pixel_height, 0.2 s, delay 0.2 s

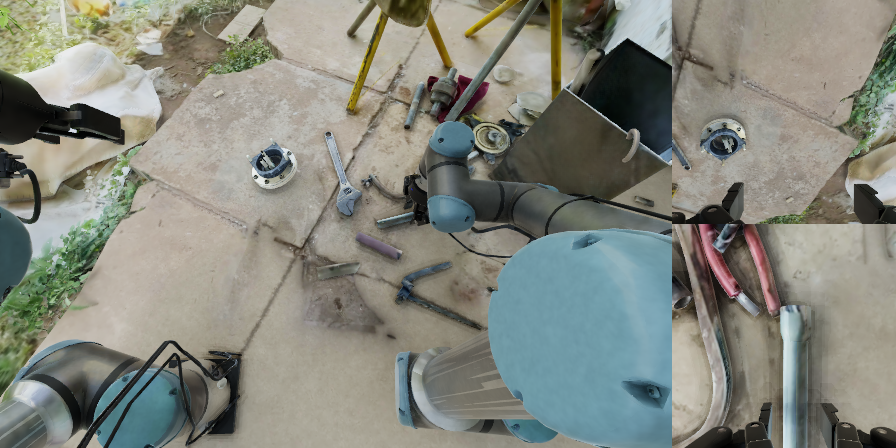R 227 749 372, 0 100 0, 29 0 -96, 43. L -350 373 303, -1 90 44, -100 0 -2, 88. Camera 782, 3 91 41, 100 -3 0

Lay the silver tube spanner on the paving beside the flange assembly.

R410216015500500500501 L091137408500500500501
